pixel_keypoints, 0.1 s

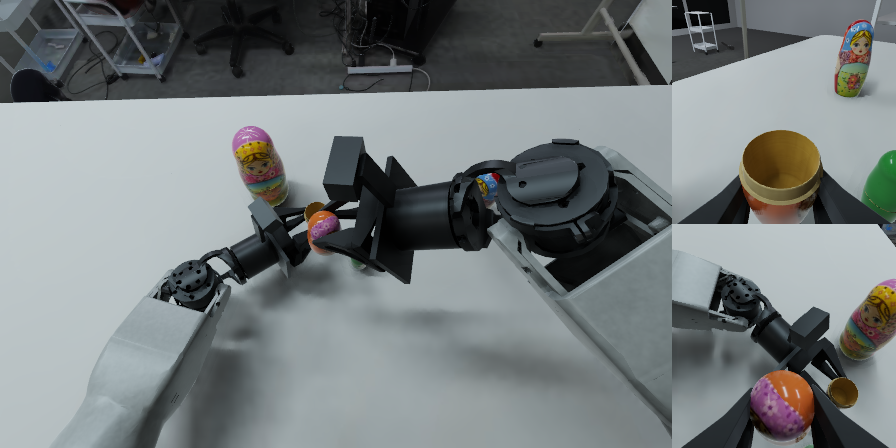R -10 5 364, -79 9 60, 20 -90 40, 33. L -30 -8 553, 81 -47 35, 58 72 -38, 36. Camera 559, -3 -44 -90

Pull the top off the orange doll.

R602578611502611595507560581 L417547500489508504475478497
